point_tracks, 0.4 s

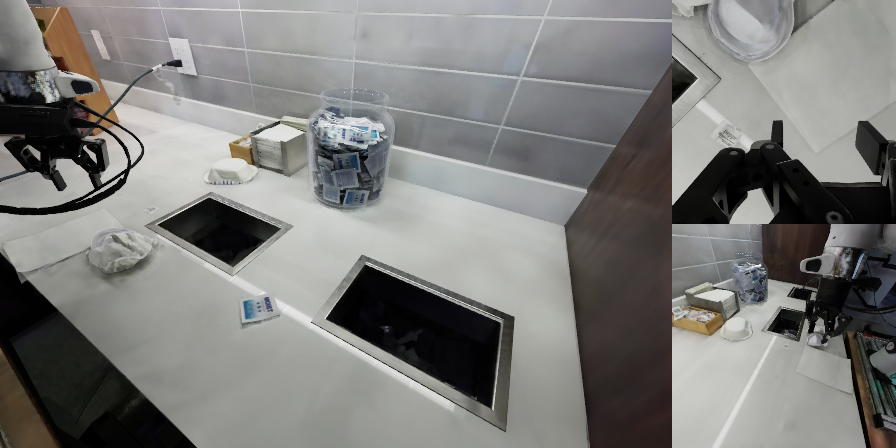R -525 -80 559, -13 78 62, -95 8 -29, 58. Camera 400, 3 -79 -61
0: (49.3, 126.6, 0.485)
1: (102.6, 184.4, 0.570)
2: (56.0, 185.7, 0.547)

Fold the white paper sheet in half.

0: (61.0, 139.3, 0.518)
1: (111.1, 189.1, 0.610)
2: (70.6, 198.1, 0.574)
